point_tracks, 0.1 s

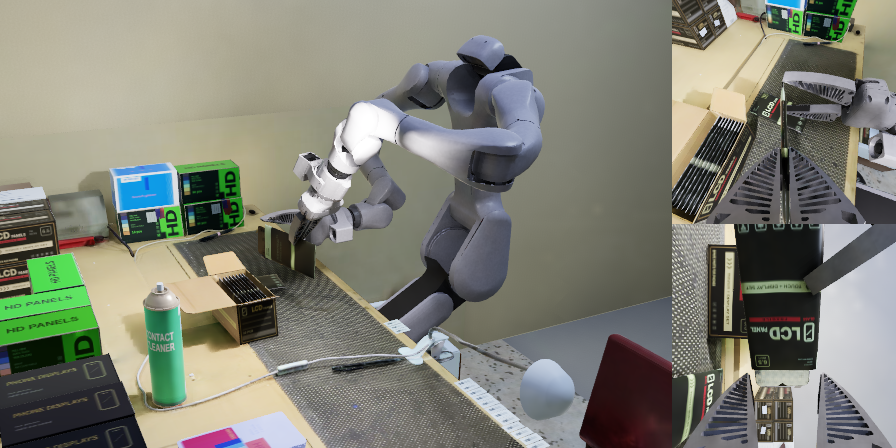R -172 34 1896, -83 19 -52, 1 -94 -34, 89. L -93 34 1796, -41 63 66, 71 -25 66, 8. Camera 829, 0 -94 -34
0: (308.0, 228.5, 1.959)
1: (267.3, 257.9, 1.915)
2: (266.2, 217.0, 1.877)
10: (316.1, 205.5, 1.716)
11: (300.6, 236.9, 1.805)
12: (291.8, 239.9, 1.786)

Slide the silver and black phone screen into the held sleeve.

0: (308.5, 229.6, 1.961)
1: (268.0, 259.7, 1.918)
2: (266.6, 217.7, 1.880)
10: (316.1, 205.5, 1.716)
11: (299.7, 237.2, 1.803)
12: (292.7, 239.6, 1.788)
